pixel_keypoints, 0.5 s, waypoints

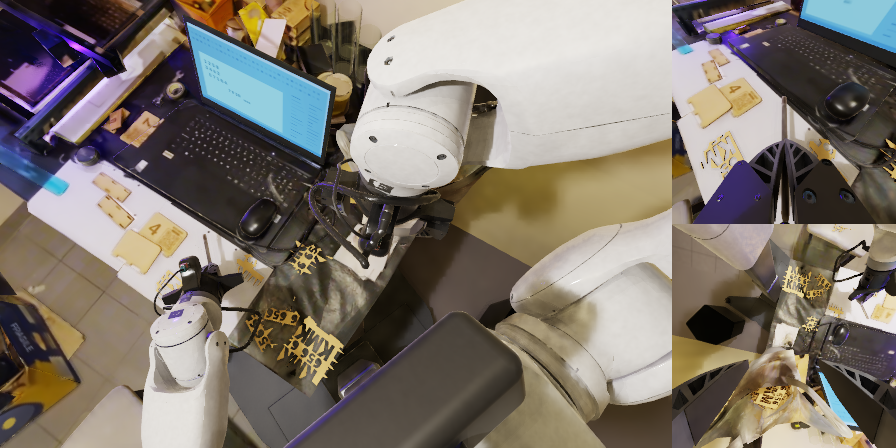R 62 -11 514, 0 32 95, -95 -29 10, 89. L -264 92 794, -19 -33 92, 96 -28 10, 7. Camera 848, 0 -32 -95

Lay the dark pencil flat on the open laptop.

R490498697526522674457546639 L363469567375443557366447558
